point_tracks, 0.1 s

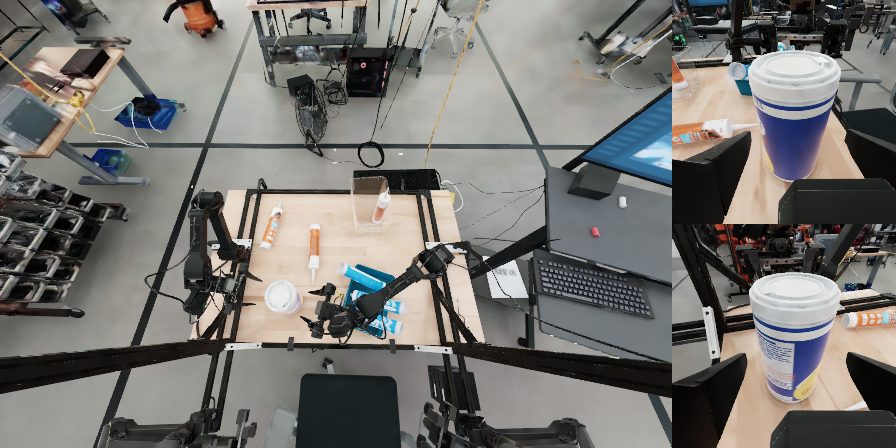R -105 290 798, -90 -9 43, 28 -87 40, 79. L -293 252 821, 93 27 24, -15 90 -41, 78. Camera 1031, -1 -42 -91
0: (336.8, 313.5, 0.747)
1: (302.1, 319.0, 0.778)
2: (311.2, 290.9, 0.818)
10: (222.5, 285.4, 0.791)
11: (252.7, 305.8, 0.801)
12: (260.6, 278.8, 0.841)

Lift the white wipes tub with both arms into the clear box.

0: (336.7, 313.5, 0.747)
1: (302.0, 319.1, 0.778)
2: (311.2, 290.9, 0.818)
10: (222.6, 285.5, 0.791)
11: (252.8, 305.8, 0.801)
12: (260.6, 278.9, 0.840)
